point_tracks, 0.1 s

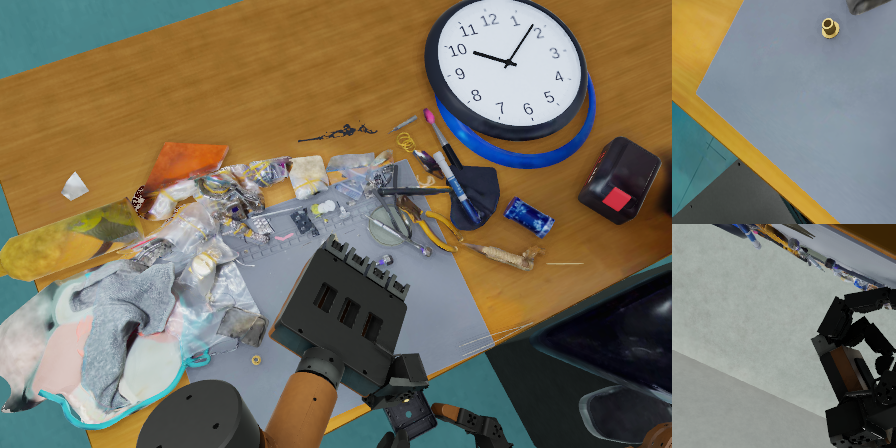R 113 263 735, -45 -89 7, 79 -36 50, 49, tips -92 -72 150, -116 -136 143, -77 -139 150, -37 -91 43, -18 -109 36. L 16 161 736, -21 61 76, -24 -79 57, 33, tips -95 78 145, -93 108 138, -71 128 140, -37 90 42, -18 109 35. Camera 760, 10 -30 -95
0: (464.3, 509.0, 0.726)
1: (402.7, 438.6, 0.718)
2: (440.0, 410.5, 0.752)
3: (-0.092, -0.072, 0.150)
4: (-0.116, -0.136, 0.143)
5: (-0.077, -0.139, 0.150)
6: (-0.037, -0.091, 0.043)
7: (-0.018, -0.109, 0.036)
10: (371.6, 300.0, 0.645)
11: (343.2, 328.4, 0.751)
12: (353.3, 365.2, 0.721)
13: (-0.095, 0.078, 0.145)
14: (-0.093, 0.108, 0.138)
15: (-0.071, 0.128, 0.140)
16: (-0.037, 0.090, 0.042)
17: (-0.018, 0.109, 0.035)

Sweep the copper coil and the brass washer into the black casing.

0: (464.3, 509.0, 0.726)
1: (403.0, 438.4, 0.718)
2: (439.6, 410.8, 0.752)
4: (-0.116, -0.136, 0.144)
5: (-0.076, -0.138, 0.150)
6: (-0.038, -0.091, 0.042)
7: (-0.018, -0.109, 0.035)
10: (381.1, 308.2, 0.643)
11: (351.0, 336.5, 0.749)
12: (361.9, 373.1, 0.719)
15: (-0.071, 0.128, 0.139)
16: (-0.037, 0.091, 0.043)
17: (-0.019, 0.110, 0.035)
